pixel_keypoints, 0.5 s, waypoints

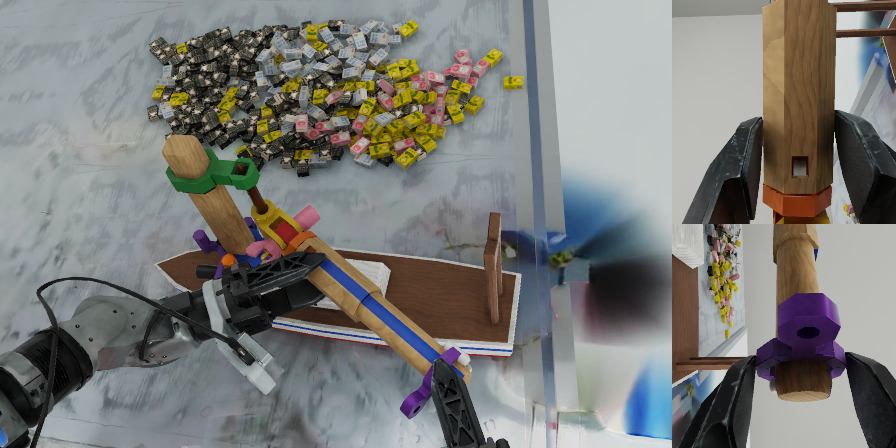R 93 133 582, -22 -81 54, -22 -50 -84, 47. L -15 46 662, 94 -34 -3, 21 52 83, 36. Camera 717, -21 -55 -81

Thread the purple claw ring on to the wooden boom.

R644897514598725481595711543 L370634500487578478482564523
